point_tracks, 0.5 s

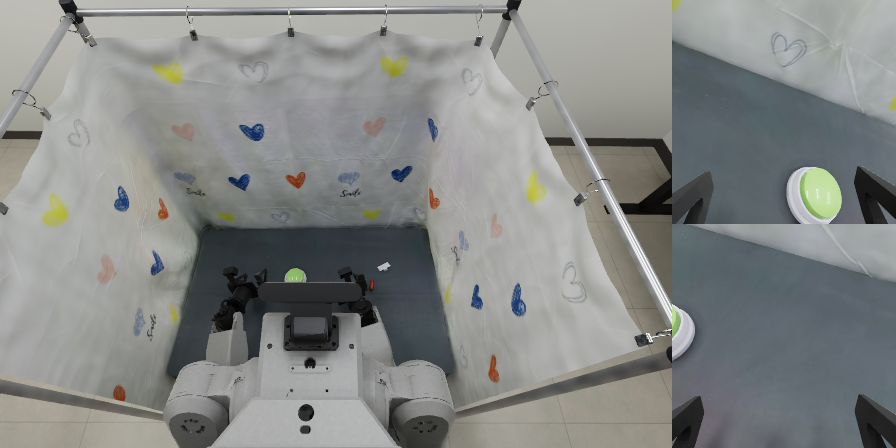R 23 205 1371, -31 -39 87, 93 -33 18, 89. L -288 178 1330, 23 -56 79, 88 -22 -41, 89. Camera 1385, 2 -52 -86
0: (353.8, 298.4, 1.267)
1: (328.5, 285.2, 1.361)
2: (356.0, 274.6, 1.381)
10: (240.3, 298.5, 1.235)
11: (267.3, 271.5, 1.308)
12: (243.0, 276.7, 1.353)

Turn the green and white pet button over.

0: (339.6, 294.8, 1.277)
1: (313.6, 286.5, 1.369)
2: (339.5, 273.0, 1.395)
10: (239.6, 297.3, 1.239)
11: (267.6, 270.1, 1.303)
12: (246.3, 276.9, 1.361)
